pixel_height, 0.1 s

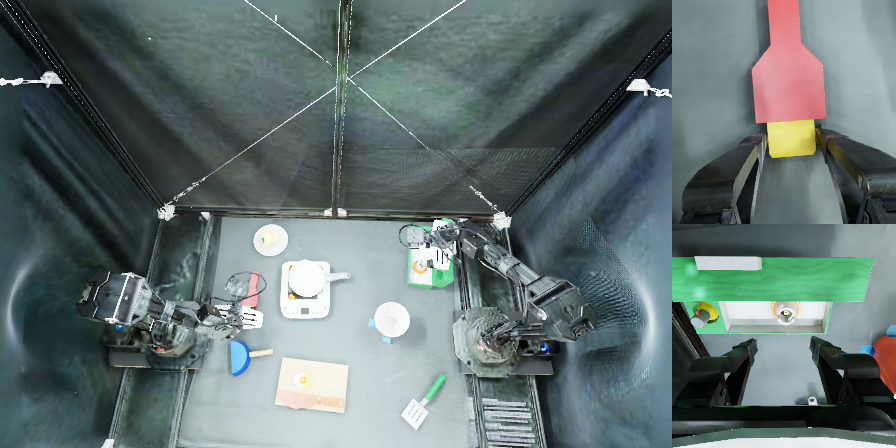R 316 1150 444, -21 98 3, -12 1 -99, 55. L -250 1252 295, 8 88 47, 99 -1 -15, 35. Camera 1263, 2 90 43, 100 -3 0

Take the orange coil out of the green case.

R427257107500500499501 L247310010500500500465
